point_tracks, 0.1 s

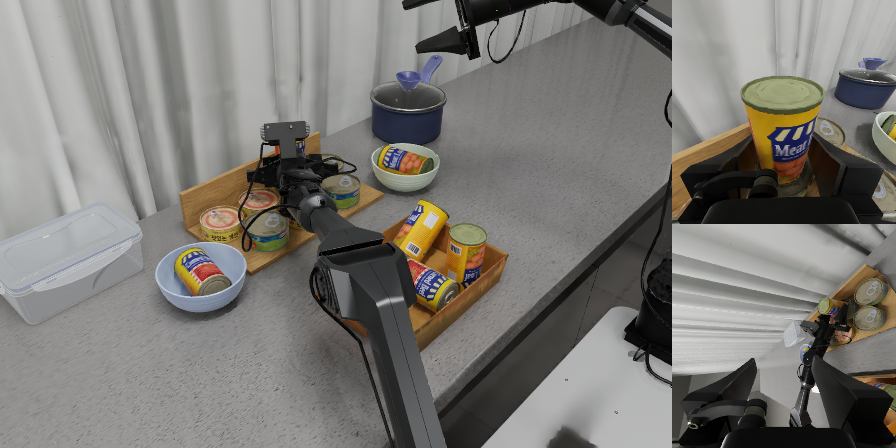R 118 -292 906, -94 27 22, 34 64 69, 68. L -83 -113 1129, -12 -33 94, 99 -7 10, 54. Camera 623, 0 -82 -57
0: (496.8, -2.3, 0.880)
1: (408.1, -0.5, 0.876)
2: (423.3, 51.1, 0.937)
10: (294.4, 179.4, 1.016)
11: (310.7, 161.1, 1.133)
12: (270.6, 163.6, 1.125)

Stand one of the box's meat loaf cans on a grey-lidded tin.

0: (496.8, -2.3, 0.880)
1: (408.1, -0.6, 0.876)
2: (423.3, 51.1, 0.937)
10: (295.5, 179.7, 1.017)
11: (301.1, 162.3, 1.132)
12: (283.2, 163.2, 1.128)
